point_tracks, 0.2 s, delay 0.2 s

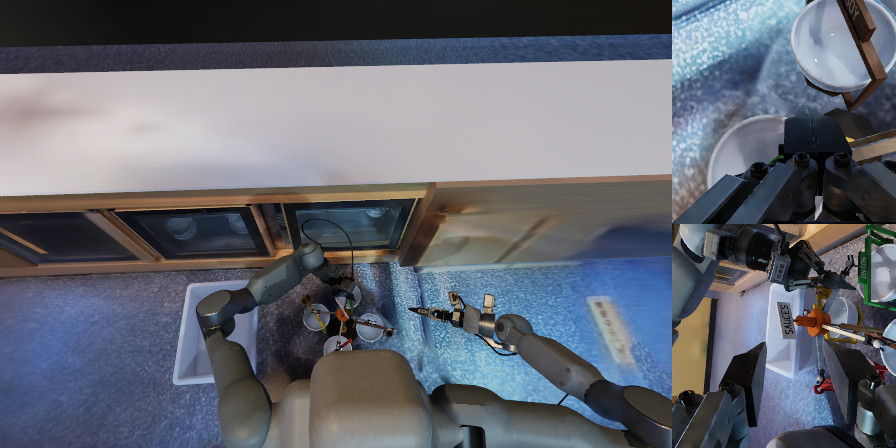R 257 286 1061, -88 -7 47, 43 30 85, 37. L 71 303 1275, 55 64 54, -46 77 -44, 0. Camera 1508, 1 -50 -87
0: (451.1, 317.3, 1.004)
1: (411.3, 309.1, 1.036)
2: (415.2, 310.4, 1.085)
10: (337.3, 283.7, 1.210)
11: (352.6, 301.9, 1.271)
12: (354.8, 297.5, 1.280)

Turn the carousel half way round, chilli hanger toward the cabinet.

0: (451.1, 317.3, 1.005)
1: (411.3, 309.1, 1.036)
2: (415.2, 310.4, 1.086)
10: (333.5, 282.4, 1.213)
11: (348.9, 300.7, 1.274)
12: (351.0, 296.3, 1.283)
